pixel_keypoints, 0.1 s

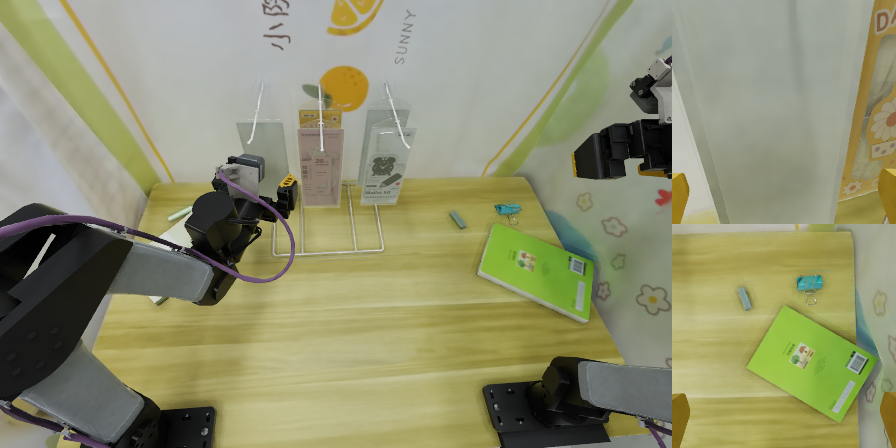R 401 -82 443, -5 11 99, 100 -1 5, 93. L -142 -99 610, 22 -79 57, 97 21 -9, 93. Camera 620, 3 -56 -83

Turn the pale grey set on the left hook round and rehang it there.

L407490516457428513404412513
